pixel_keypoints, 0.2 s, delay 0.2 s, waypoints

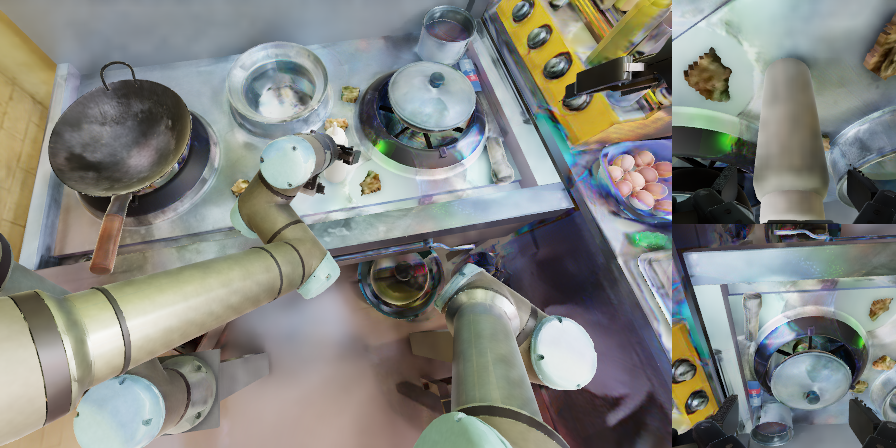R 396 -205 459, -7 -13 99, -99 11 -6, 88. L -6 -192 730, 22 -33 92, -94 -32 11, 88. Camera 774, 0 -35 -94

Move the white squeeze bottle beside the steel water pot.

L486389525486377518512388525
